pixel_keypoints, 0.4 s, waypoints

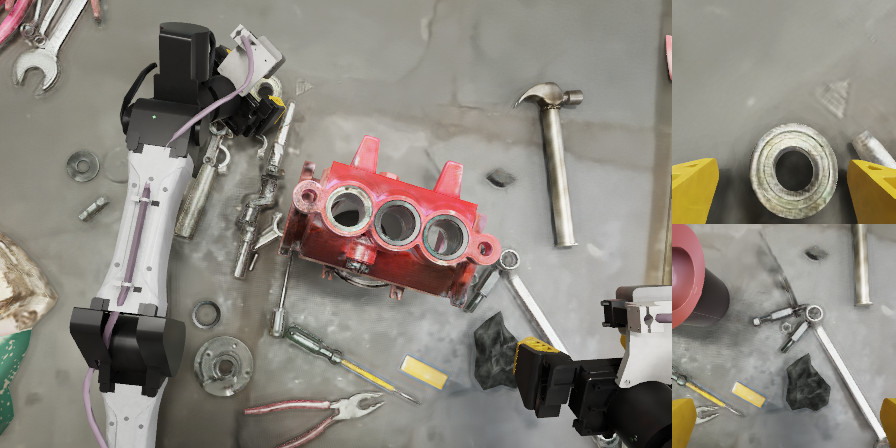R 242 119 504, -10 -37 93, 100 -4 9, 94. L -120 -214 788, 43 -39 81, 68 73 -1, 69. Camera 808, 7 -10 -99

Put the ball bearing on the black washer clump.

R829817500689686500799676500 L375322526444332523403269525
